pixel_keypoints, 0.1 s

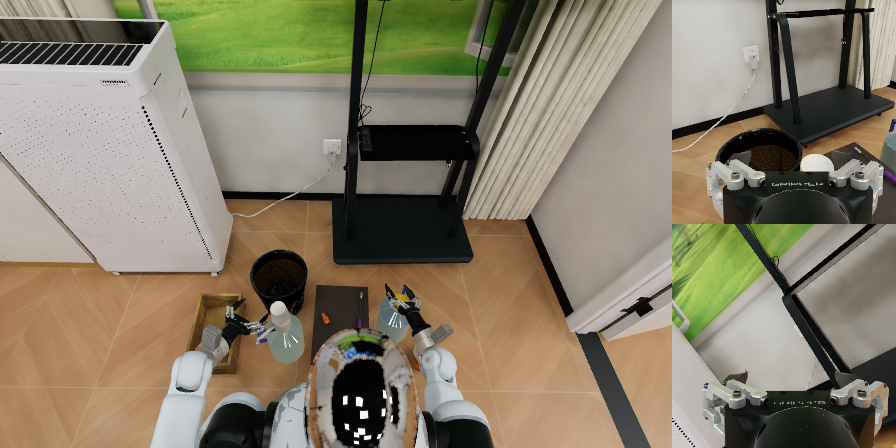R 206 211 1250, -38 -73 56, 73 13 67, 102. L -261 271 1186, 40 -39 83, 88 40 -24, 96. Camera 1549, 2 -63 -78

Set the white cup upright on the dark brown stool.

R562644504536597490551602506 L400662506438649503415623509
